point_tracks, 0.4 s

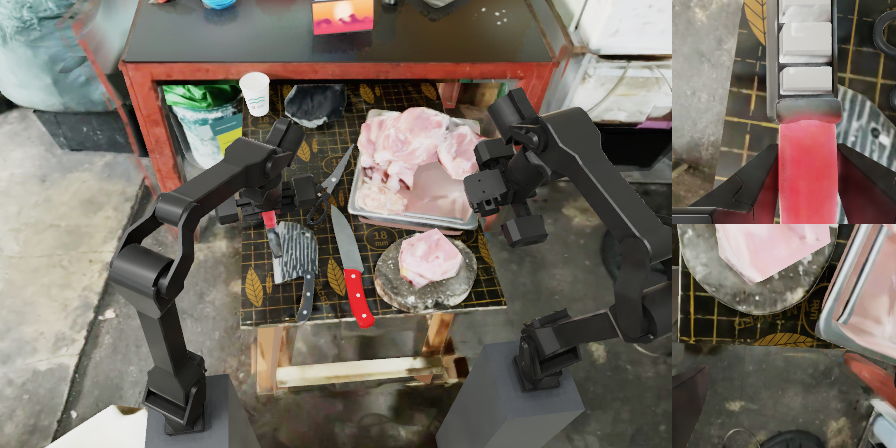R 276 -26 926, -9 39 91, -22 -90 37, 85. L -136 -26 1046, -10 27 96, 97 -20 16, 21. Camera 941, 0 -60 -80
0: (522.9, 175.9, 0.817)
1: (505.1, 236.4, 0.907)
2: (485.0, 182.5, 0.946)
10: (265.3, 190.5, 0.931)
11: (277.1, 208.7, 1.050)
12: (256.6, 212.7, 1.043)

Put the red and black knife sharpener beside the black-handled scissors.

0: (522.9, 175.9, 0.817)
1: (505.1, 236.4, 0.907)
2: (485.0, 182.4, 0.946)
10: (271.3, 154.7, 1.002)
11: (279.5, 176.0, 1.119)
12: (265.0, 178.5, 1.114)
